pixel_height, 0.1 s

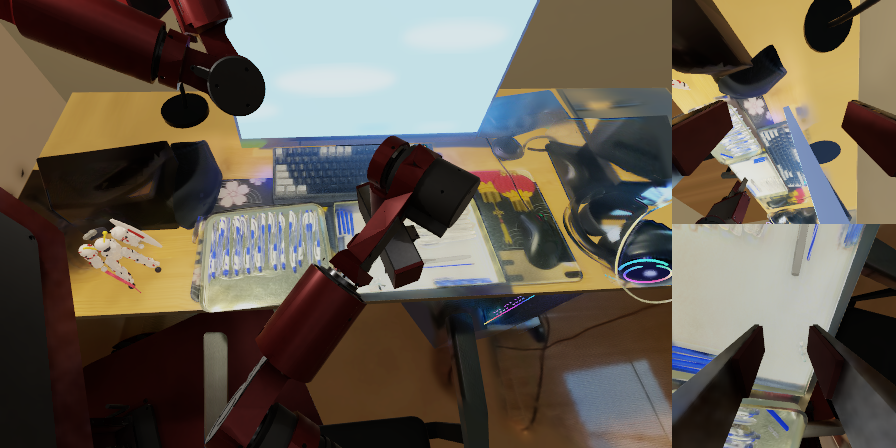R 118 558 252, 17 98 4, 32 -2 -95, 36. L -269 351 552, 1 100 1, 23 -1 97, 92. Camera 614, 3 86 50, 100 -4 0

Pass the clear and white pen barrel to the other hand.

R413253059503519494501 L175050262500500500499
